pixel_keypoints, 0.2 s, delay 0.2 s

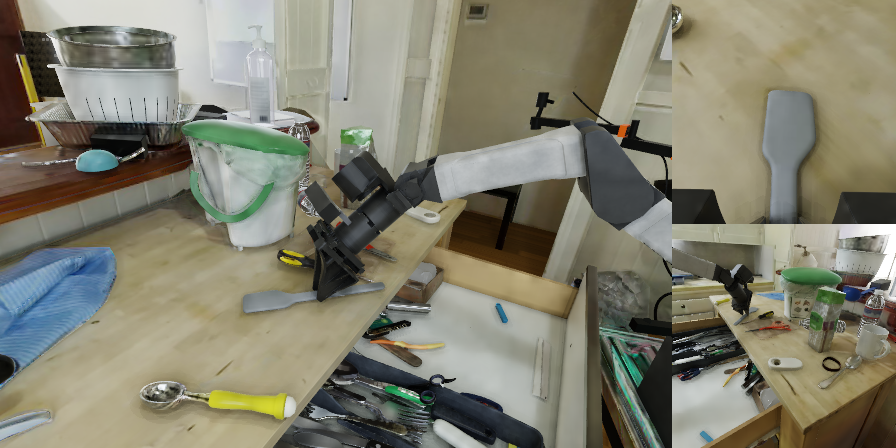R -25 116 663, -75 66 9, -29 -44 85, 25. Camera 412, 4 -90 -44

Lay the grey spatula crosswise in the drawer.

R542506481492580499488570467
